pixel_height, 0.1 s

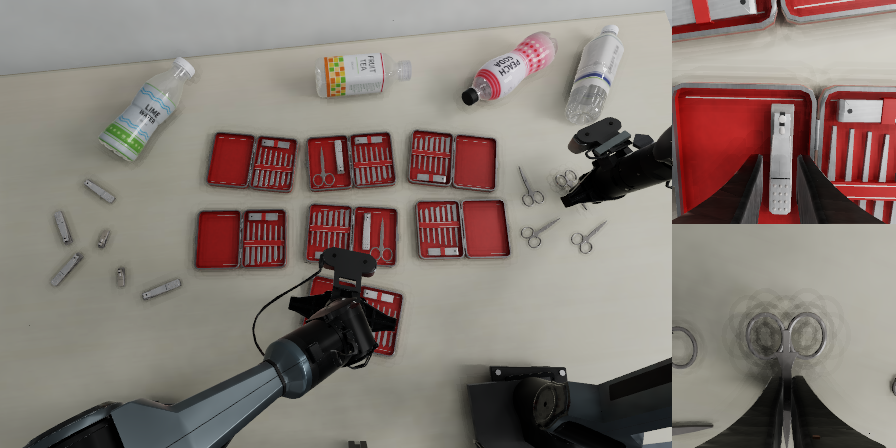R 447 680 230, -4 100 8, 91 1 42, 6. L 5 669 20, 1 99 15, 98 2 -21, 18. Camera 702, -1 97 24, 100 1 0

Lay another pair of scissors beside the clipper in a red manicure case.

R576193037500485499495 L335306045500506500501
